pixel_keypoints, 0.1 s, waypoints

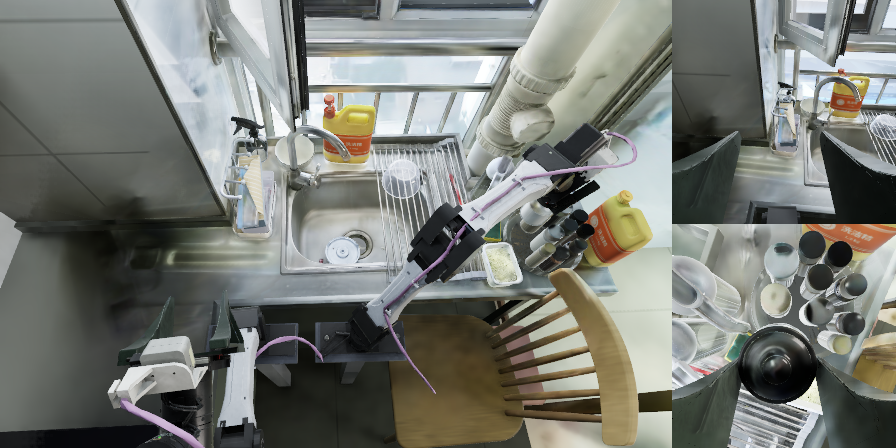R 510 -66 883, 62 10 77, 41 81 -43, 62. L -192 108 510, -12 -94 31, 99 -10 8, 70. Camera 962, 2 -48 -88

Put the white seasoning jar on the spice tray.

R705451500708454491720474511 L362758495397611499326623497
